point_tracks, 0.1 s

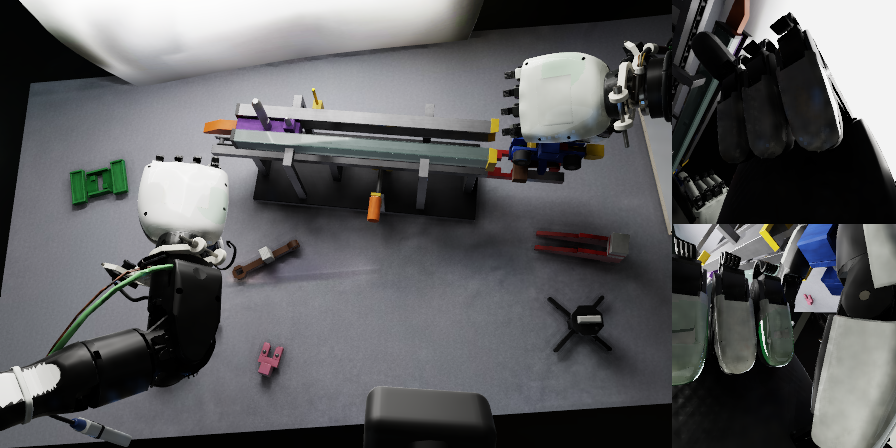R 267 -120 723, 7 60 80, 98 11 -16, 21, tips 48 96 68, 50 50 73, 23 76 8, 36 74 -7, 49 74 -22. L -163 -12 729, 33 -2 94, -7 -100 0, 29, tips 27 -107 64, 26 -52 66, 13 -81 2, 28 -79 -10, 44 -78 -23. Camera 852, -11 -29 -95
0: (573.8, 47.6, 0.627)
1: (532.0, 127.1, 0.726)
2: (565.6, 129.7, 0.719)
3: (0.048, 0.096, 0.068)
4: (0.050, 0.050, 0.073)
5: (0.023, 0.076, 0.008)
6: (0.036, 0.074, -0.007)
7: (0.049, 0.074, -0.022)
10: (146.4, 215.4, 0.616)
11: (206.0, 195.3, 0.729)
12: (208.8, 234.2, 0.729)
13: (0.027, -0.107, 0.064)
14: (0.026, -0.052, 0.066)
15: (0.013, -0.081, 0.002)
16: (0.028, -0.079, -0.010)
17: (0.044, -0.078, -0.023)

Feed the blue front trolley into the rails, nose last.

0: (564.5, 47.0, 0.628)
1: (532.5, 127.4, 0.724)
2: (549.1, 128.6, 0.721)
10: (146.1, 215.5, 0.616)
11: (205.5, 193.1, 0.729)
12: (208.8, 236.4, 0.729)
13: (0.027, -0.106, 0.064)
